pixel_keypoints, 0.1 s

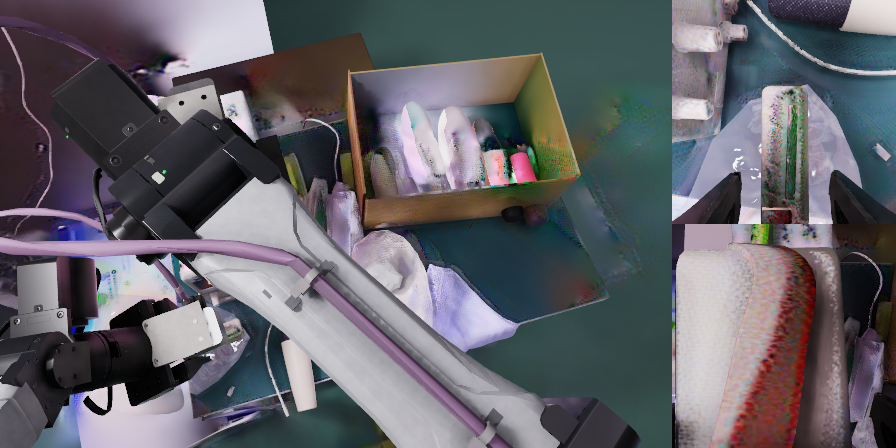R -120 -40 502, -11 -14 99, 96 -28 6, 89. L -179 150 600, 45 10 89, 39 87 -29, 45. Camera 660, -3 -36 -93

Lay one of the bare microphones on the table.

R364463447332472460439426461 L246710424347729434332646439
